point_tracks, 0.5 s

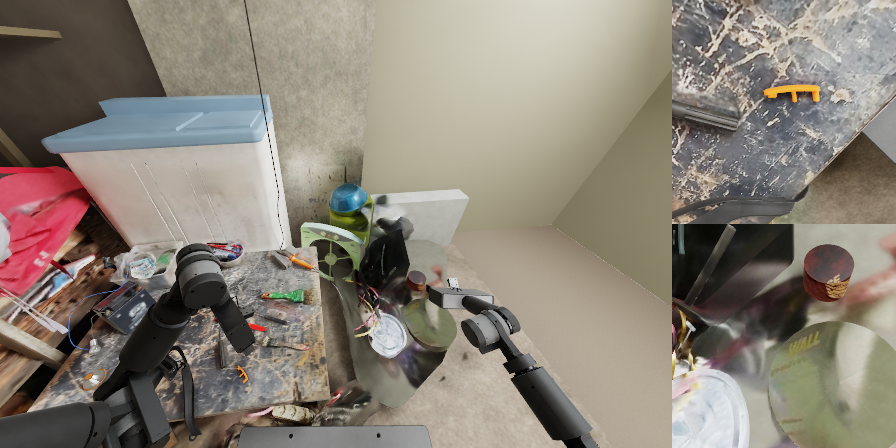R 387 240 801, -1 6 100, 100 5 1, 86. L -252 298 577, 0 78 62, 69 45 -56, 86. Base. Head 0 37. Camera 754, 0 -79 -62
0: (460.2, 298.5, 0.681)
1: (426.9, 288.8, 0.800)
2: (455.6, 290.0, 0.801)
10: (226.7, 312.4, 0.503)
11: (250.1, 352.1, 0.547)
12: (232.1, 322.4, 0.607)
base: (0.000, 0.000, 0.000)
head: (0.000, 0.653)

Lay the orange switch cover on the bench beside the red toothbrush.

0: (460.3, 298.5, 0.681)
1: (426.9, 288.8, 0.800)
2: (455.6, 290.0, 0.801)
10: (226.6, 312.3, 0.503)
11: (250.0, 352.0, 0.548)
12: (232.0, 322.3, 0.607)
base: (0.022, 0.000, -0.018)
